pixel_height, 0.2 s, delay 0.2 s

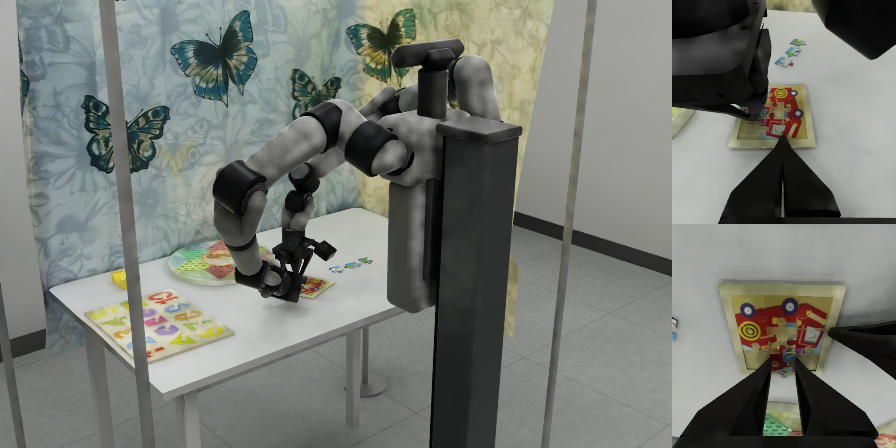R -102 799 1804, 0 100 2, -48 2 -88, 28. L -91 802 1736, 41 53 74, 87 3 -50, 0. Camera 818, 0 34 94, 100 0 0

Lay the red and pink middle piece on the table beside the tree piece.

R295277021499500500494 L298299000494500501500
